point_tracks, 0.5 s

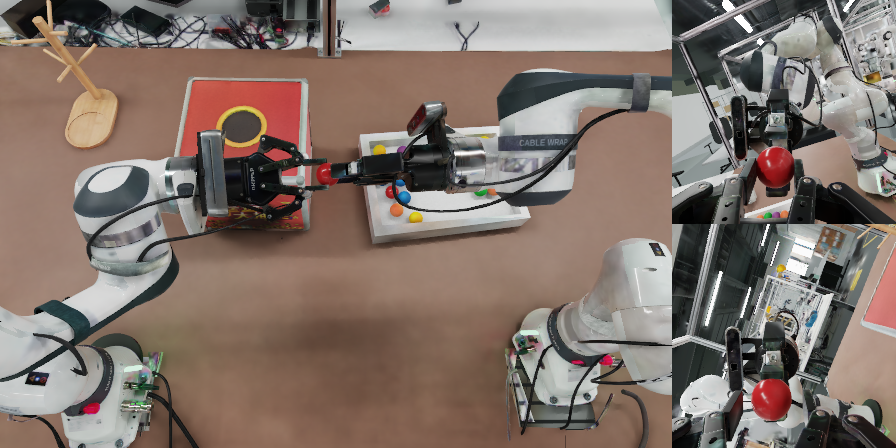R 0 -78 632, -100 8 -5, -4 4 100, 53. L -25 -76 631, 99 -9 6, 9 99 -4, 34. Camera 1027, 2 -38 -92
0: (410.9, 169.5, 0.638)
1: (337.3, 170.9, 0.596)
2: (335.2, 178.5, 0.669)
10: (243.7, 182.2, 0.624)
11: (321.7, 192.7, 0.630)
12: (318.5, 158.9, 0.632)

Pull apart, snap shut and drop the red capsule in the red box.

0: (412.9, 169.4, 0.636)
1: (338.4, 174.0, 0.619)
2: (337.6, 176.2, 0.640)
10: (243.7, 182.2, 0.624)
11: (320.7, 182.1, 0.631)
12: (319.5, 169.4, 0.631)
